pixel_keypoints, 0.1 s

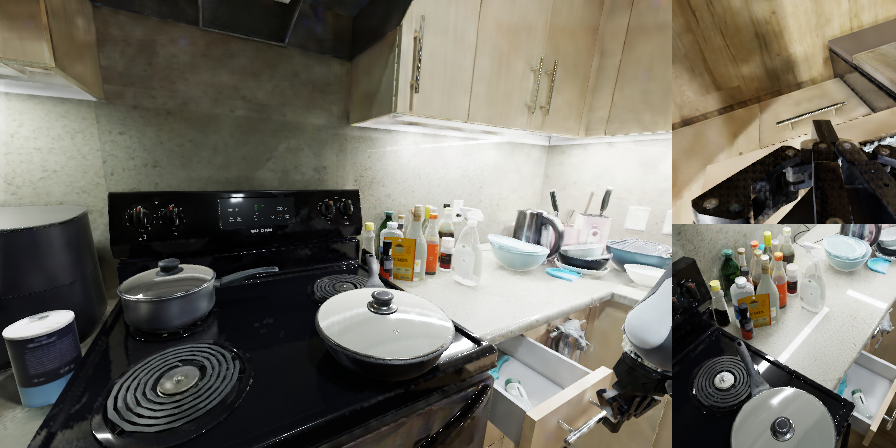R 568 412 556, -14 94 31, -98 -9 -18, 0. Camera 365, 2 -98 -20

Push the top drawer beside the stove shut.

R774716574745768590738769589
